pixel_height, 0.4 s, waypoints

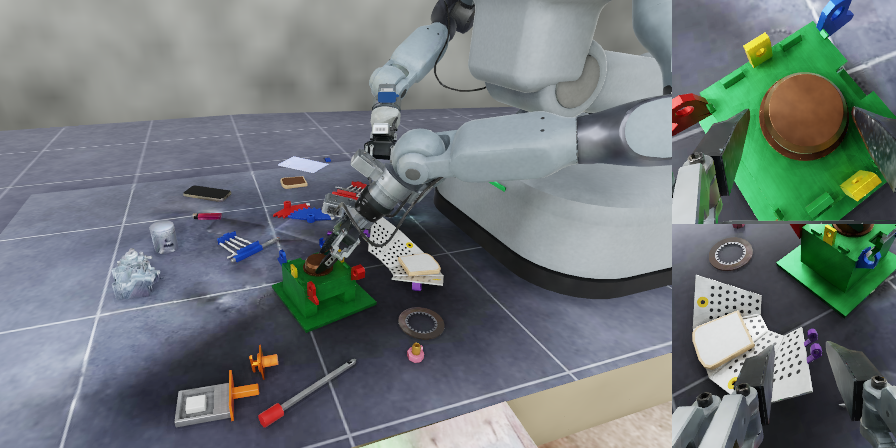R 106 413 958, -13 70 -70, -98 0 17, 37. L -31 485 732, -62 79 3, 6 1 100, 68. Camera 584, 0 48 88, 100 0 0

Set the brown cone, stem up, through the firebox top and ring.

R378186171500500500499 L320262096500500500449
